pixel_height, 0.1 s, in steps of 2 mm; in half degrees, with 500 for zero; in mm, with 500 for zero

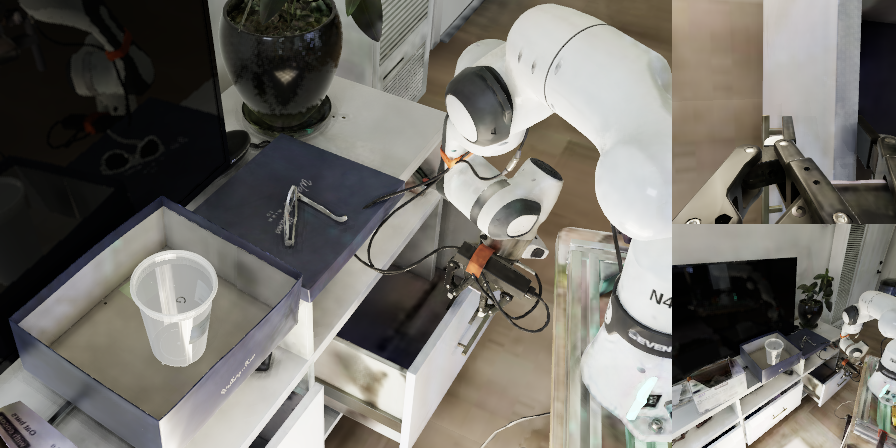R 245 1233 1083, -37 92 -15, -83 -25 49, 45. Camera 1490, 0 68 73, 100 0 0

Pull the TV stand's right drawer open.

R475316128490500493499
